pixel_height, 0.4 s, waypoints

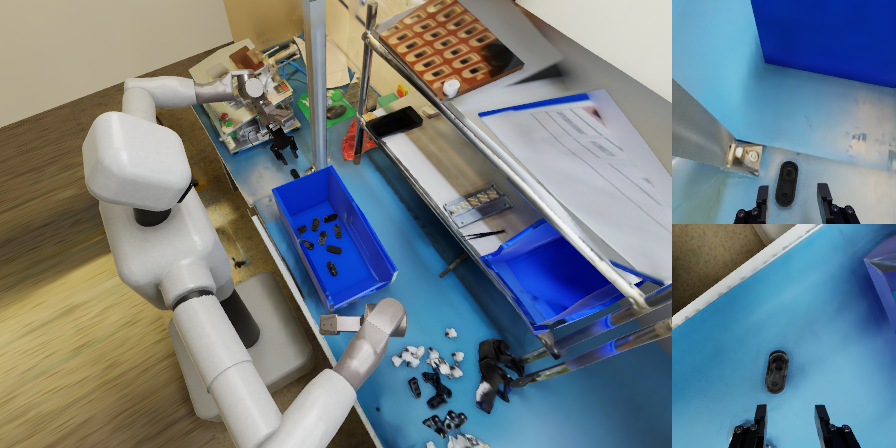R 102 1032 258, -1 99 11, 8 -11 99, 40. L -160 1026 878, 41 77 -48, -74 -2 -67, 41. Camera 1115, 0 86 51, 100 0 0

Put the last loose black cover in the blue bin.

R372339072487489498501 L287159063505502502501
